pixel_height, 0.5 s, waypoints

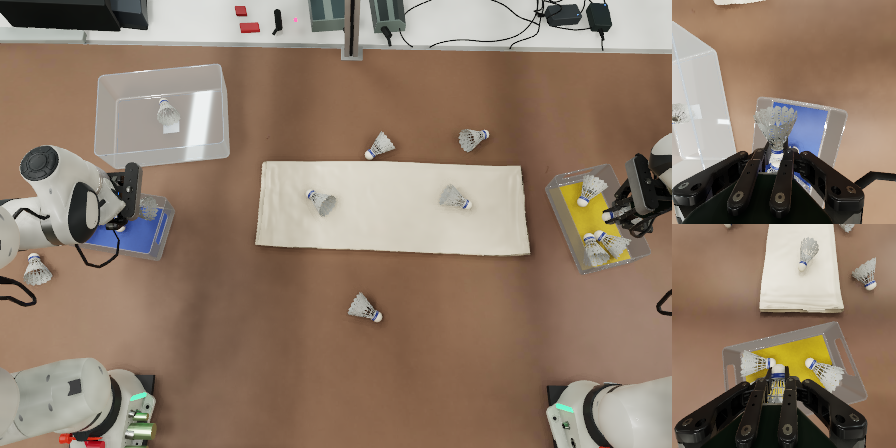R 642 1133 418, -36 93 -1, -3 0 100, 23. L -517 1139 443, 0 99 14, 0 14 -99, 23. Camera 1241, -1 94 33, 100 1 0

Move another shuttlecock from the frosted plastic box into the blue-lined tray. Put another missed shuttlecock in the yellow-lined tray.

R600224054500500500477 L140218034501500500477
